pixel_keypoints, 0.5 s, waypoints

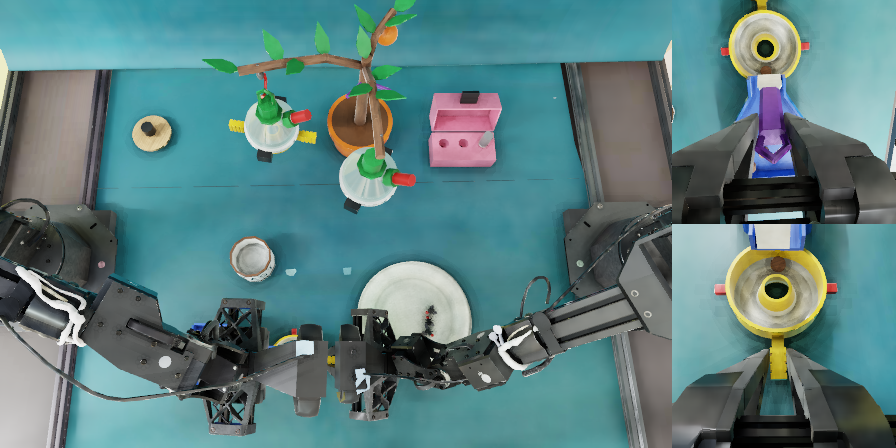R -8 211 743, -73 15 67, 2 -97 24, 12. L -103 185 638, 18 27 95, -4 96 -27, 17. Camera 796, 0 -26 -97

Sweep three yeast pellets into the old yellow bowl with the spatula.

R557708500495713502495693498 L344701441390715455391691448
